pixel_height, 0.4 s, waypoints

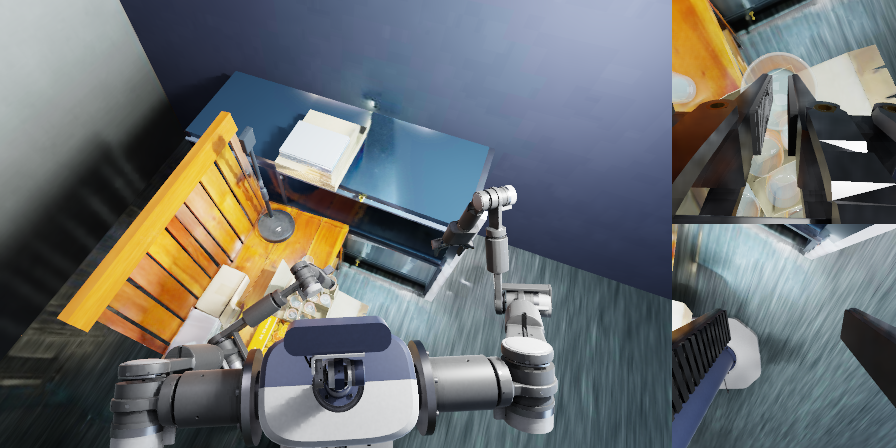R 393 1185 567, -2 100 0, 100 2 3, 73. L -22 1346 526, 26 94 24, 67 0 -75, 11. Camera 1479, 0 86 50, 100 0 0

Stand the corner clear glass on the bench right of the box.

R447254295500500500500 L330279160501500500509
